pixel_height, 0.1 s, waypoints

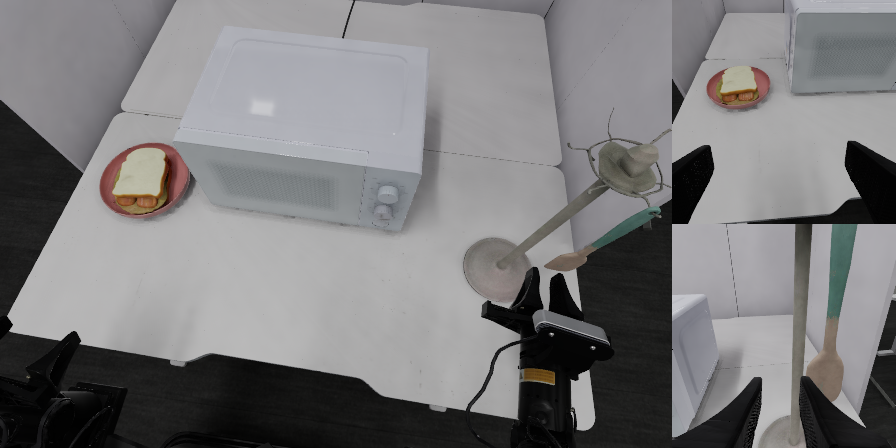R 305 519 156, 29 11 95, 95 2 -30, 29. L -410 516 79, 20 47 86, 98 -3 -21, 100. Camera 783, 0 90 43, 100 0 0

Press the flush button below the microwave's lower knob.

R513278245500496498493 L035334267
